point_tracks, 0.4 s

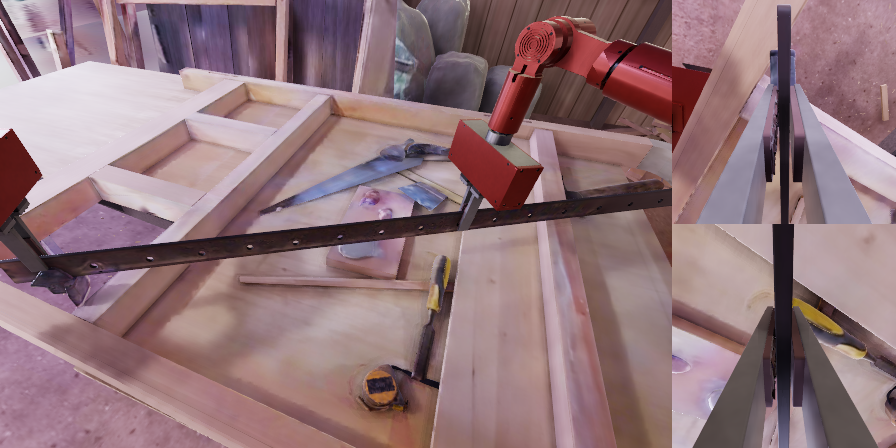R 240 -3 606, -6 75 65, 20 65 -73, 5. L -440 54 471, -6 74 67, -20 -67 72, 6. Base. Camera 532, 0 -73 -68
0: (485.9, 167.6, 0.527)
1: (459.4, 218.3, 0.615)
2: (466.0, 227.1, 0.596)
10: (-18.4, 196.0, 0.391)
11: (41.8, 254.3, 0.481)
12: (33.6, 267.5, 0.462)
base: (0.000, 0.000, 0.000)

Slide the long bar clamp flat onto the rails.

0: (486.9, 168.8, 0.526)
1: (460.4, 219.7, 0.613)
2: (465.5, 226.6, 0.599)
10: (-13.7, 197.8, 0.396)
11: (44.1, 256.7, 0.484)
12: (37.9, 266.8, 0.469)
base: (0.010, 0.014, -0.011)
